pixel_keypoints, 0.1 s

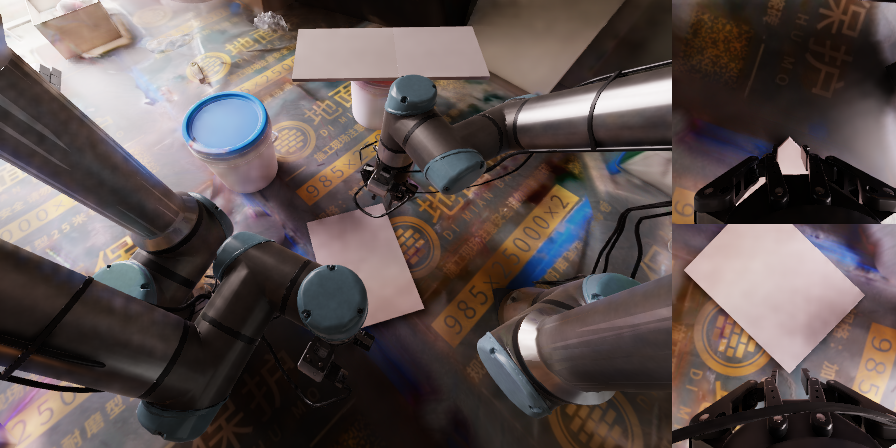R 124 -66 695, 1 44 90, -86 -45 24, 41. L 6 219 560, 3 45 89, -87 -43 24, 40. Camera 651, -2 -43 -90

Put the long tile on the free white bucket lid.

R554422504556470505538458502 L501648508489645508515669506
